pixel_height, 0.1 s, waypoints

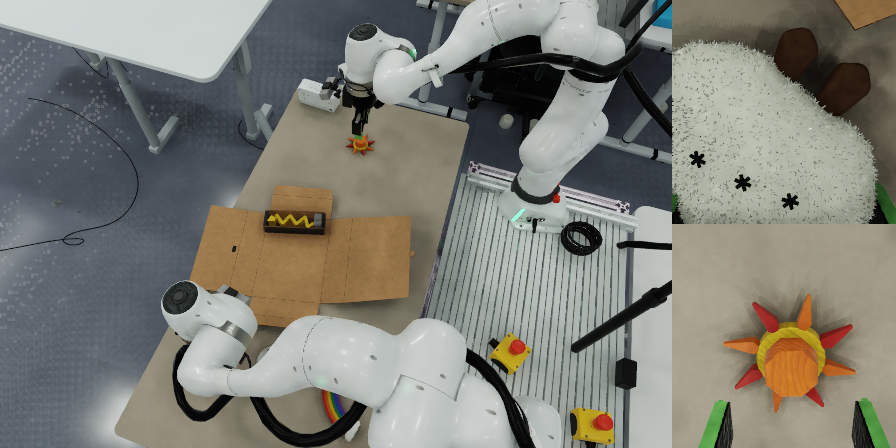R 78 1088 982, 0 100 0, 30 0 95, 64. L -285 1157 318, 0 100 0, 90 0 -43, 89. Camera 1169, 0 86 51, 100 0 0

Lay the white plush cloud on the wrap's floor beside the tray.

R362129081500500500501 L221352014500500500447
